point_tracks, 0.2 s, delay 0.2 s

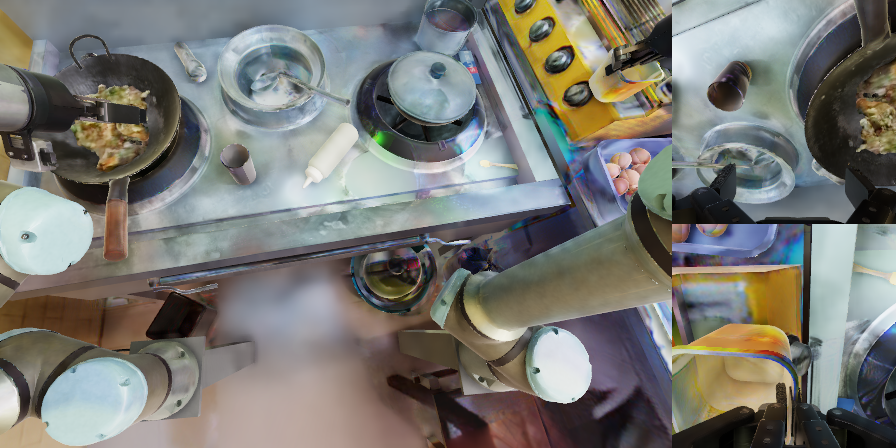R 614 -344 663, 2 -2 100, -99 14 2, 4. L -377 -194 523, 12 -25 96, -98 -16 8, 88. Camera 753, 4 -33 -94
0: (673.5, 35.9, 0.543)
1: (619.0, 67.8, 0.663)
2: (607.8, 69.4, 0.663)
10: (49.0, 103.9, 0.408)
11: (91.8, 109.0, 0.528)
12: (149.0, 116.9, 0.519)

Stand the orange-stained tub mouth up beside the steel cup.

0: (704.0, 3.1, 0.479)
1: (635.4, 45.0, 0.599)
2: (625.5, 46.8, 0.599)
10: (48.9, 104.0, 0.408)
11: (91.8, 109.1, 0.528)
12: (148.9, 117.0, 0.519)
